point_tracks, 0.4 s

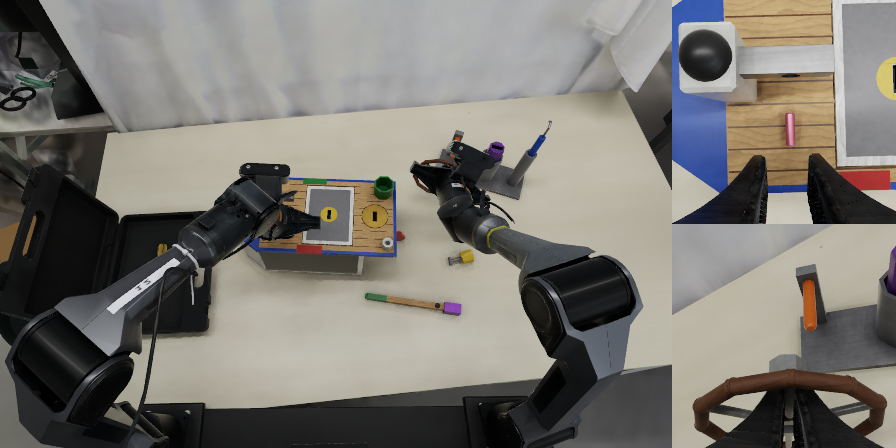R 230 -109 870, 12 -46 88, 91 41 9, 5. L -106 1 766, 3 12 99, 100 4 -3, 22. Camera 866, -1 -44 -90
0: (453.7, 194.4, 0.764)
1: (441.3, 169.0, 0.869)
2: (451.7, 174.0, 0.871)
10: (265.8, 215.9, 0.647)
11: (289.9, 225.2, 0.765)
12: (266.9, 224.3, 0.766)

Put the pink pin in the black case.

0: (458.2, 191.7, 0.783)
1: (450.2, 168.2, 0.887)
2: (458.4, 172.5, 0.888)
10: (266.1, 216.3, 0.647)
11: (290.1, 225.7, 0.765)
12: (267.2, 224.8, 0.767)
